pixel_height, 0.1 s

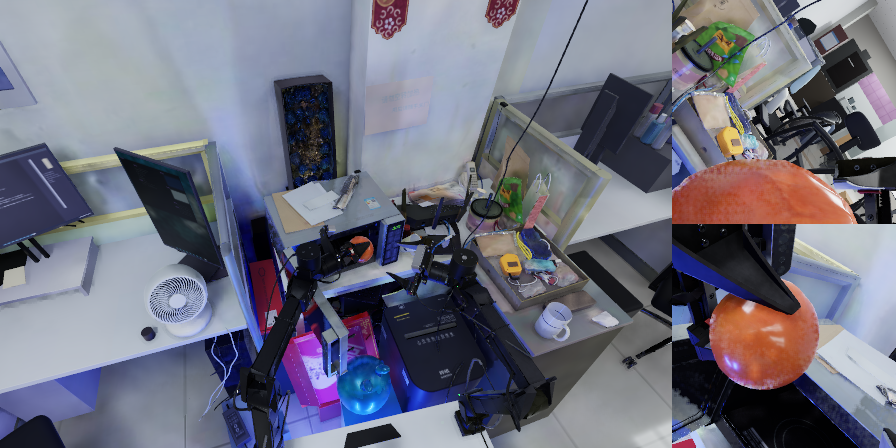R 170 784 663, -91 2 41, 37 -42 83, 87. L 76 785 705, 83 2 56, 33 -83 -45, 69. Camera 1167, 0 70 72, 100 0 0

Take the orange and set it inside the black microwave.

R396256389504495499501 L362248382500500500459
